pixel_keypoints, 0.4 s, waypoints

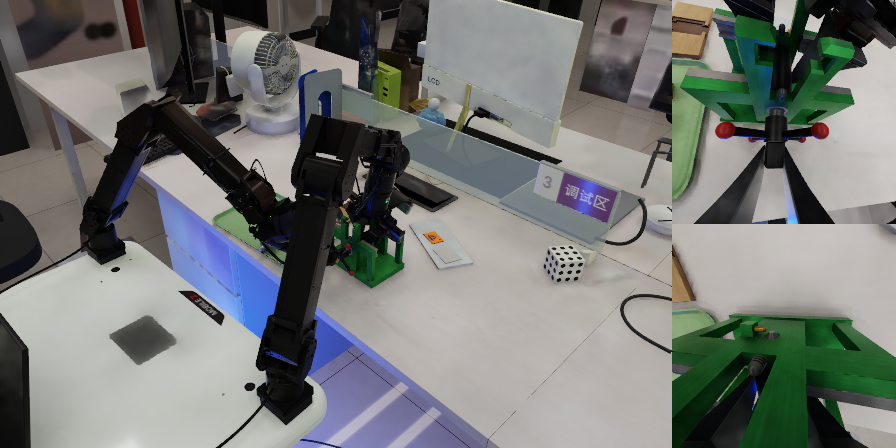R 65 32 1189, -14 74 66, 65 57 -50, 36. L -10 73 1137, 62 34 70, 66 26 -71, 18. Camera 754, 0 -83 -55

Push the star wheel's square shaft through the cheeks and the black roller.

R540459499526518491532526507 L456525500498553506492549495
